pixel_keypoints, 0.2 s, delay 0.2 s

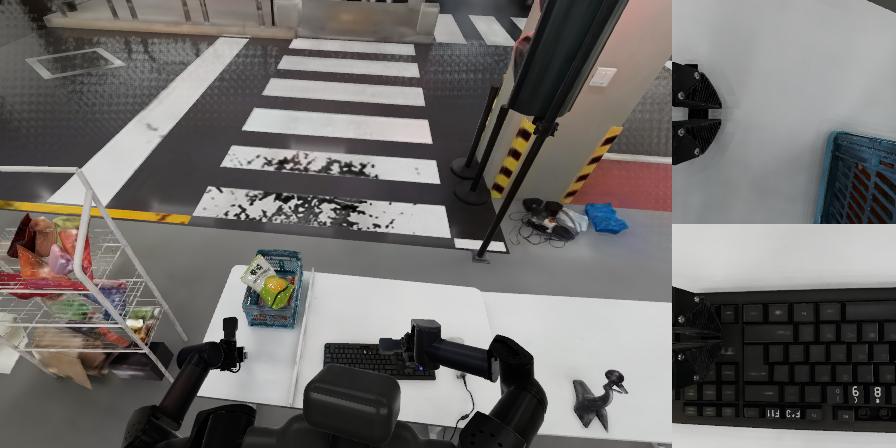R 271 547 1281, -2 66 75, 2 -75 66, 3. L -378 524 1307, -6 40 92, 99 -8 10, 9. Camera 1332, 2 -69 -72

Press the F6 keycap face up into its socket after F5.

R575693495571719490569702500 L398696500407697500403698500
